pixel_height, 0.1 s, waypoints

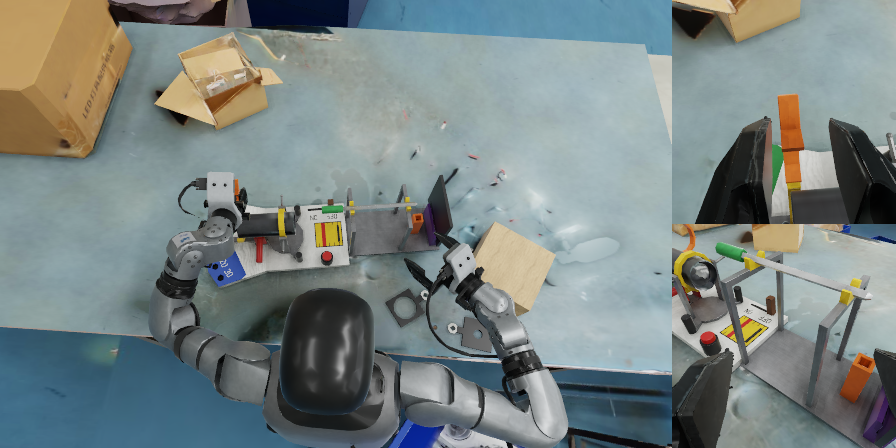R 191 813 285, -63 26 73, 76 0 65, 79. L -197 803 407, 0 52 86, 100 1 -1, 31. Camera 983, 2 92 38, 100 -2 0

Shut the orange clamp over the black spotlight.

R424249171500499500501 L233191173504493498498
